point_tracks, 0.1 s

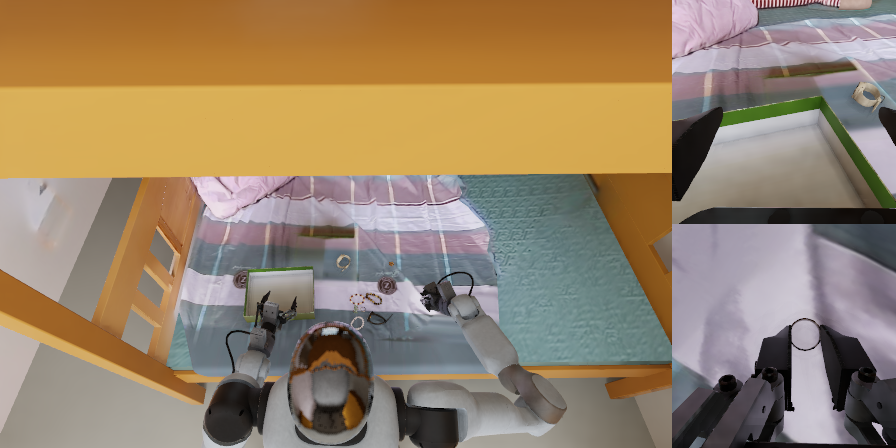R 362 314 1494, -23 11 97, 89 -38 25, 20. L -192 254 1307, 21 -62 75, 97 18 -13, 98. Camera 1428, 0 -55 -83
0: (438.0, 302.8, 1.378)
1: (419.4, 301.8, 1.489)
2: (427.4, 297.6, 1.499)
10: (271.6, 321.2, 1.216)
11: (298.9, 297.3, 1.299)
12: (267.6, 290.6, 1.314)

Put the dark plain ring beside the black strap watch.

0: (437.9, 302.7, 1.378)
1: (421.3, 300.8, 1.492)
2: (425.3, 298.7, 1.497)
